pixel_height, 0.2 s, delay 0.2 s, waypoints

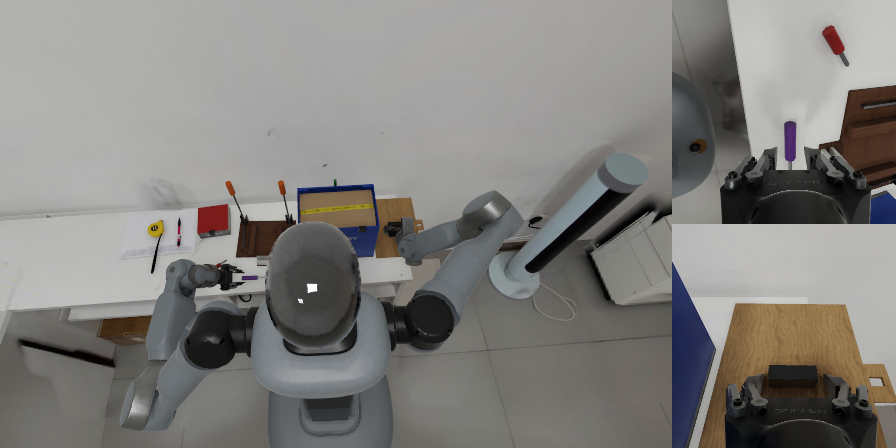R 247 1306 739, -4 71 70, 100 -1 6, 72. L -354 1275 494, 34 88 32, -5 -32 94, 33. Camera 1323, 0 87 50, 100 0 0

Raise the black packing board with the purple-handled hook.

R395224027501500501502 L243278047500501501501
